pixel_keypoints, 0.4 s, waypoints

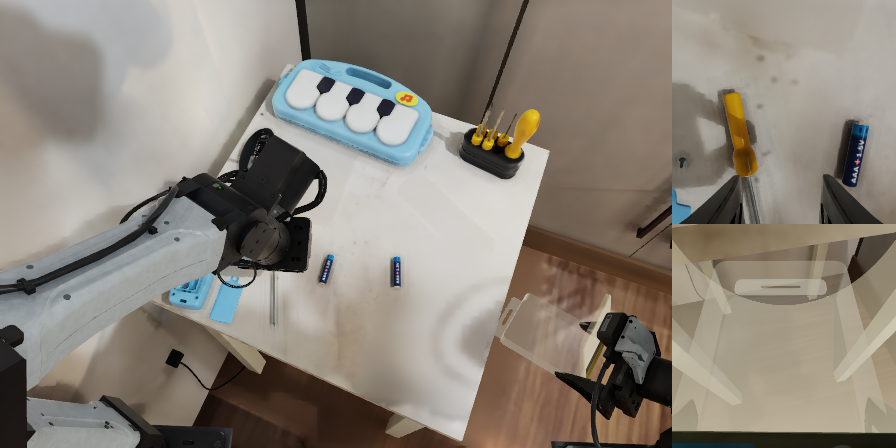R 350 186 727, -64 -15 75, 57 -75 34, 83. L -73 35 696, 12 16 98, 99 6 -13, 38. Camera 709, -2 -43 -90

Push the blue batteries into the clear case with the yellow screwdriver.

R828742511721735509748653505 L417505510454527512417529505
